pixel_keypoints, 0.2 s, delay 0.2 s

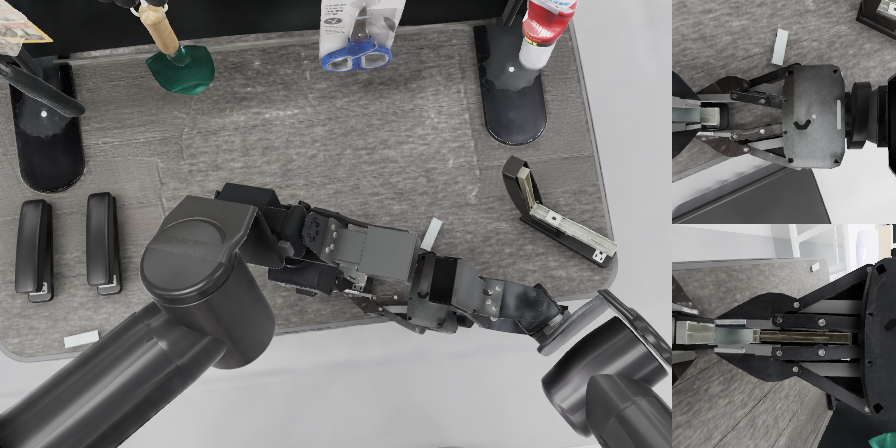R 29 68 927, -88 -12 45, 23 -96 18, 29. L 6 51 880, 34 26 90, -24 95 -18, 12. Camera 942, 0 -19 -98

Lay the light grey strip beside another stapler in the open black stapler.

R621611500523598503527573497 L464532501504583502507557499
